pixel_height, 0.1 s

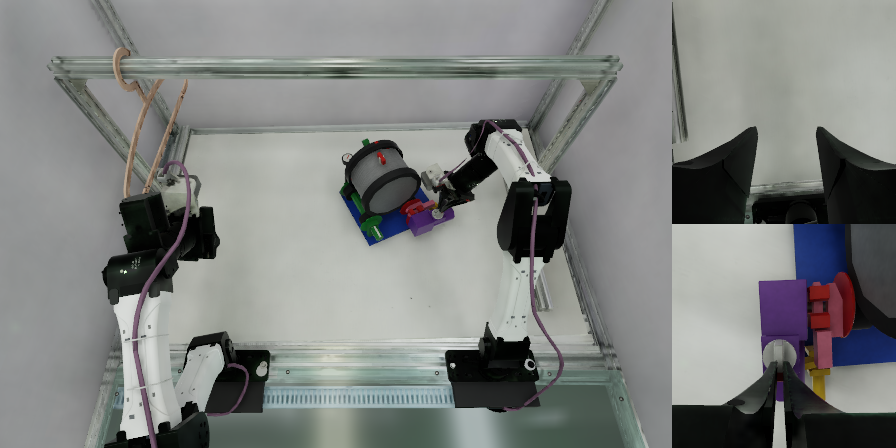R 239 855 544, -61 77 -20, -35 -3 94, 7. L -300 698 382, 6 67 74, 100 -1 -8, 48. Camera 969, -3 86 51, 100 4 0

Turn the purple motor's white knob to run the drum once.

R440209111500499500512 L204238271500500500501
